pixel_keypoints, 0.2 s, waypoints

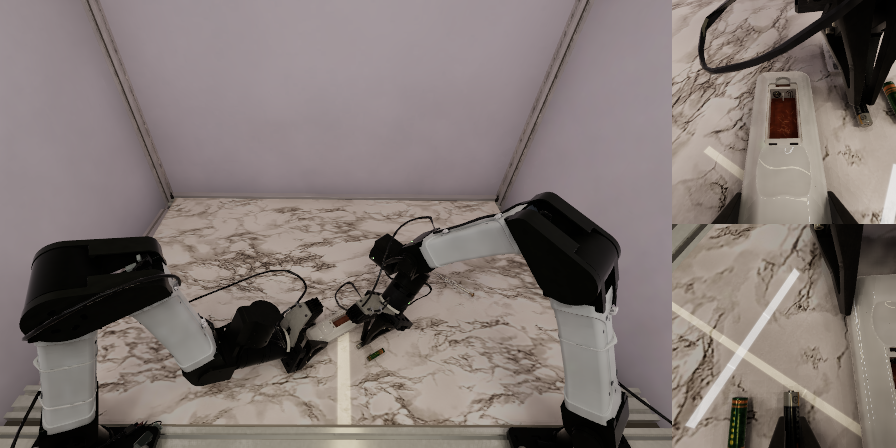R 67 248 682, -54 82 16, -54 -49 68, 9. L -42 246 691, 73 8 68, 54 55 -64, 51. Camera 644, 2 -77 -64

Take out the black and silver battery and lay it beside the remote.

R560602513531669515524658507 L433683502483678522477662483
